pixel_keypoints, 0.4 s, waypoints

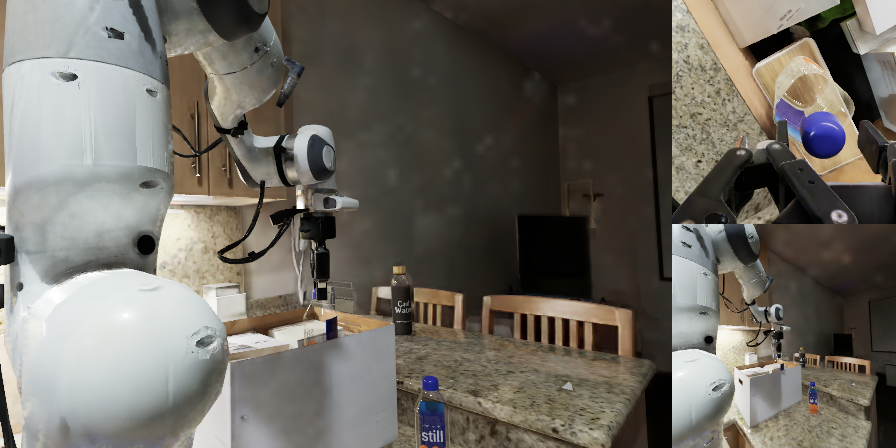R -33 146 834, 3 100 -2, -15 3 99, 55. Camera 460, -4 -100 3

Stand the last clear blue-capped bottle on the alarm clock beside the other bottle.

R498485486504574464497568504
